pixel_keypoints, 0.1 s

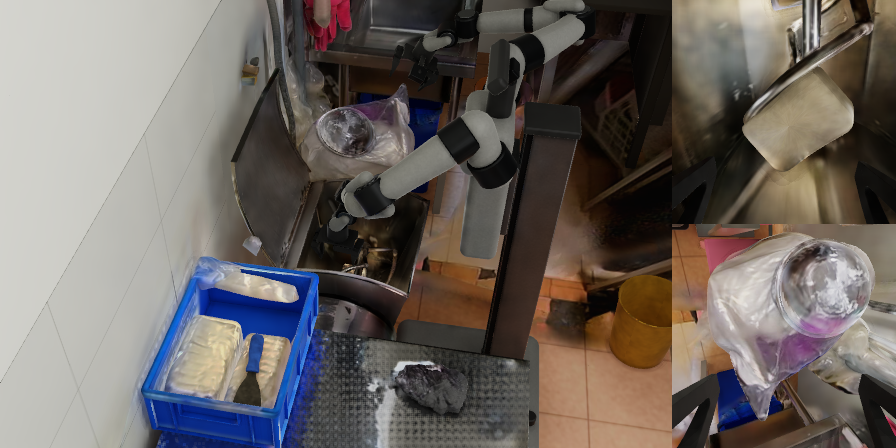R 198 -408 2373, -41 62 67, -89 -41 -17, 89. L 5 95 2341, 0 72 70, 96 20 -21, 89. Base. Camera 1627, 0 -73 -69

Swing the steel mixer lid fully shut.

R590239500586299500552274500 L503492489523545489482533490 B500500500
